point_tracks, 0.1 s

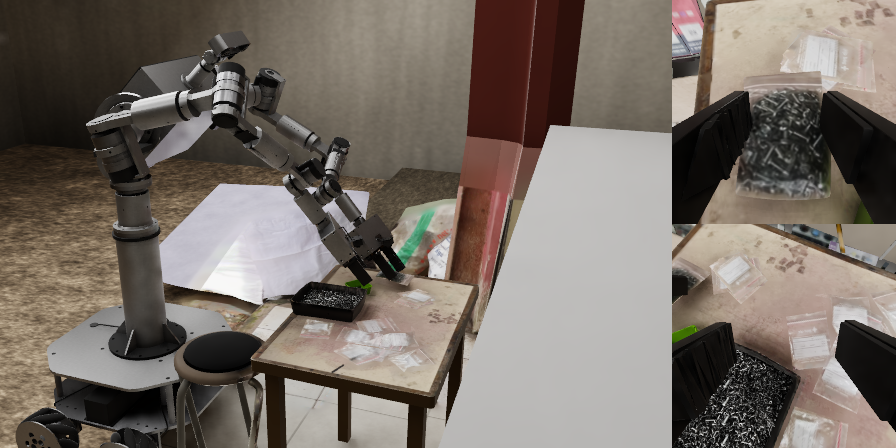R 66 122 1746, 58 74 35, 13 33 -93, 72. L 167 132 1964, 60 80 -4, -47 31 -82, 50. Camera 848, 0 -94 -34
0: (334.6, 237.7, 1.705)
1: (359.3, 265.3, 1.789)
2: (365.4, 279.8, 1.703)
10: (369.7, 236.4, 1.969)
11: (389.8, 274.8, 1.935)
12: (399.8, 265.8, 1.993)

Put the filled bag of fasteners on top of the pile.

0: (334.6, 237.2, 1.707)
1: (359.1, 264.6, 1.792)
2: (365.4, 279.1, 1.706)
10: (378.5, 240.6, 1.941)
11: (397.1, 280.1, 1.905)
12: (407.9, 272.3, 1.954)
